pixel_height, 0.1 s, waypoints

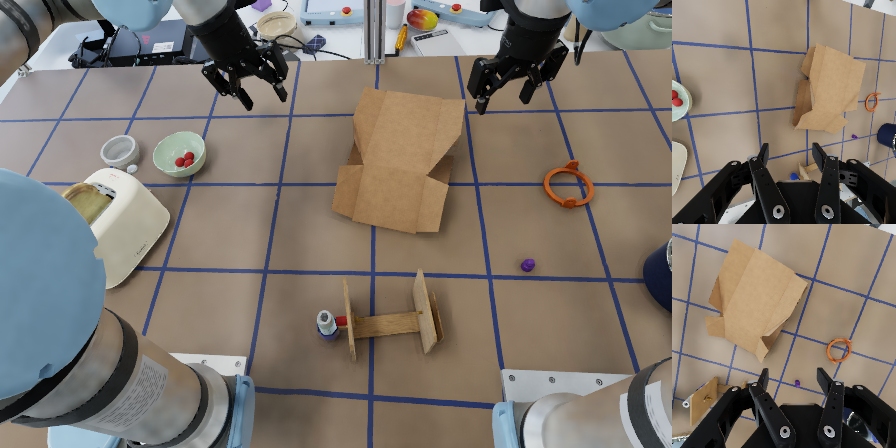R 250 492 505, -1 100 -1, 97 1 25, 77. L -168 481 540, 28 96 -6, 95 -29 -9, 69. Camera 775, -7 87 49, 100 8 0

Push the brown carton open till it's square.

R498109278501491500499 L275100281499501492496
